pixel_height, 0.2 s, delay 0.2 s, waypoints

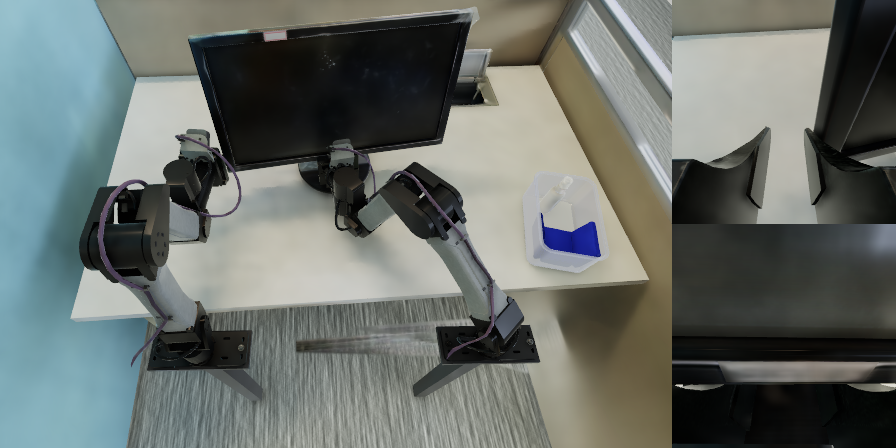R 11 836 697, -16 4 99, 99 -5 16, 53. L -286 740 625, 5 8 100, 100 0 -5, 34. Camera 870, 1 86 51, 100 -2 0

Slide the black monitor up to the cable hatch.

R346153050505508500459 L230155135501511497501
